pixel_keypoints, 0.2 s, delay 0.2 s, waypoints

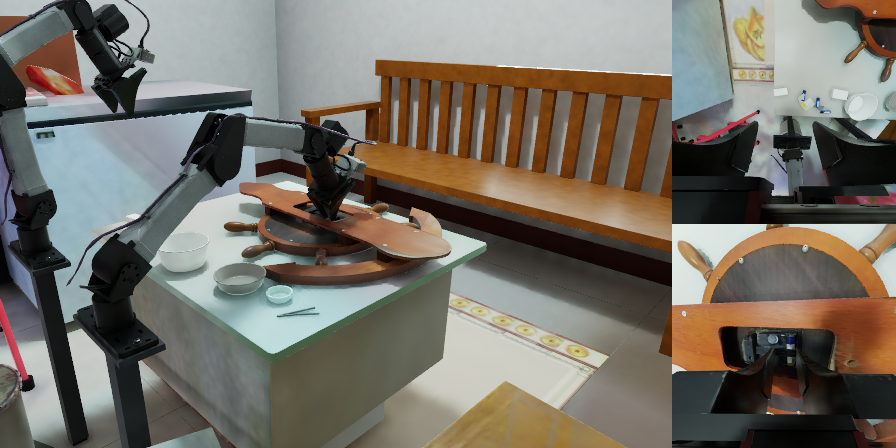R -19 -29 1362, 29 57 77, 67 45 -59, 31. L -551 -300 1349, 34 69 64, 72 25 -65, 87. Camera 513, 0 -94 -35

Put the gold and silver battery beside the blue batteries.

R475452504482493498491502506
